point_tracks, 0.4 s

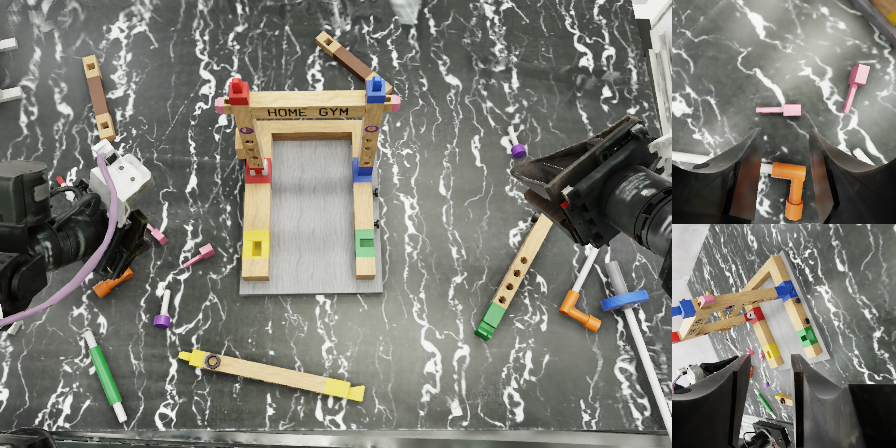R 207 -46 610, -29 -46 84, 57 62 54, 31. L -264 13 782, 47 -25 85, 73 65 -21, 33. Camera 803, 2 -34 -94
0: (616.0, 234.7, 0.509)
1: (526.4, 162.6, 0.596)
2: (545.4, 195.2, 0.624)
10: (57.9, 261.2, 0.680)
11: (150.0, 246.9, 0.776)
12: (123.5, 220.6, 0.787)

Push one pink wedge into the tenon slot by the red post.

0: (633.4, 248.3, 0.519)
1: (562.0, 166.0, 0.606)
2: (584.8, 195.0, 0.630)
10: (59.1, 263.2, 0.681)
11: (152.2, 249.8, 0.775)
12: (125.5, 222.7, 0.788)
